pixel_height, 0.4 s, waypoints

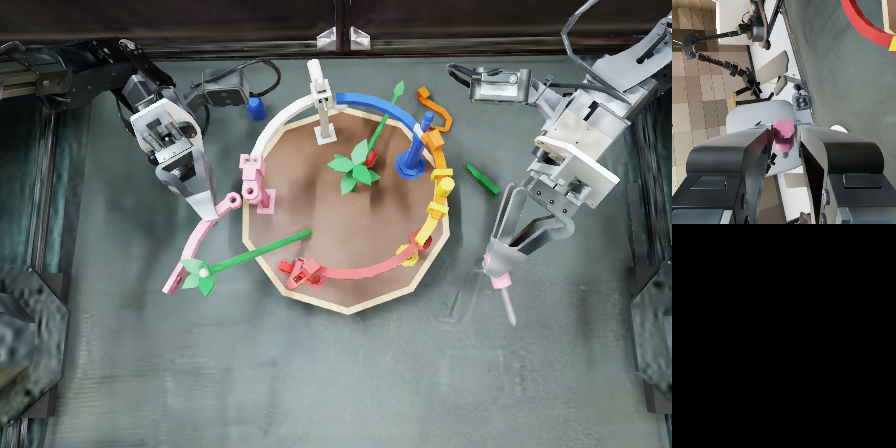R 133 453 66, -59 40 -70, 23 92 33, 13. L -147 559 135, 55 -1 -83, 0 100 -1, 9. Camera 718, -1 98 22, 100 1 0

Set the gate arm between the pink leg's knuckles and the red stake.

R495261265500500500487 L215213157500500500491
